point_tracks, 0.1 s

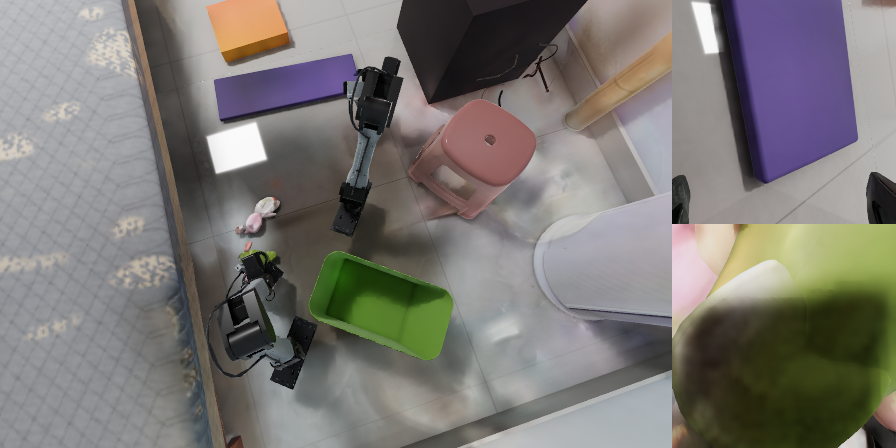R -256 200 1137, -14 7 99, 65 -75 15, 75. L 80 -521 1182, -50 -40 77, -3 -88 -47, 86. Camera 1180, 0 -19 -98
0: (263.6, 282.0, 1.019)
1: (257.6, 288.4, 1.130)
2: (275.2, 268.3, 1.144)
10: (375.6, 90.0, 1.090)
11: (356.9, 72.6, 1.157)
12: (356.8, 102.8, 1.207)

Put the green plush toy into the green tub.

0: (263.1, 281.2, 1.016)
1: (257.5, 286.9, 1.128)
2: (274.1, 267.9, 1.141)
10: (375.6, 90.1, 1.090)
11: (356.8, 72.8, 1.157)
12: (356.8, 102.9, 1.207)
